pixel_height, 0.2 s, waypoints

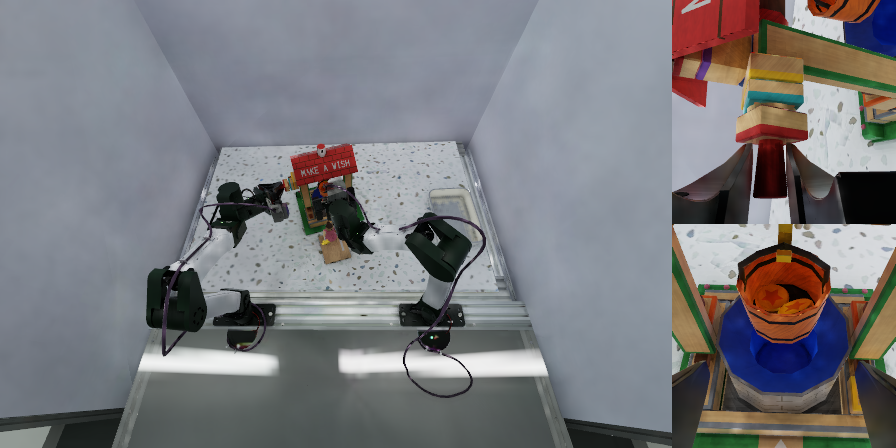R -55 778 564, -28 17 94, 96 -3 29, 84. L -220 718 572, 75 20 64, 13 89 -43, 17. Camera 932, -4 86 51, 100 5 0

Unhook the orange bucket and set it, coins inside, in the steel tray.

R330194163503501504501 L281191202495499501494
